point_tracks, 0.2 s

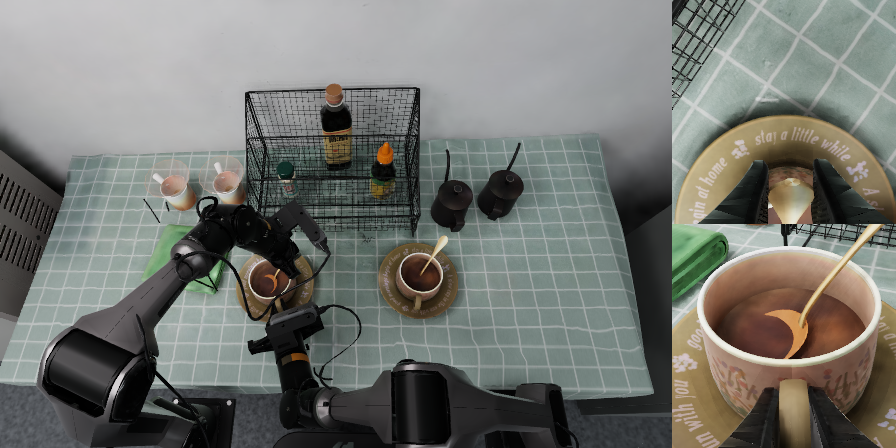R -114 168 836, -28 -59 76, 94 -32 10, 11. L -88 54 811, 31 25 92, 55 74 -39, 16. Camera 873, -5 -43 -90
0: (291.1, 356.4, 0.744)
1: (272.3, 309.8, 0.834)
2: (287.0, 304.6, 0.837)
10: (262.2, 237.9, 0.701)
11: (296.1, 258.5, 0.804)
12: (286.7, 244.4, 0.818)

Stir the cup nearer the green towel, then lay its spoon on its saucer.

0: (291.1, 356.3, 0.744)
1: (274.9, 308.8, 0.835)
2: (284.3, 305.5, 0.837)
10: (248.1, 239.7, 0.684)
11: (286.7, 247.2, 0.791)
12: (279.9, 240.5, 0.798)
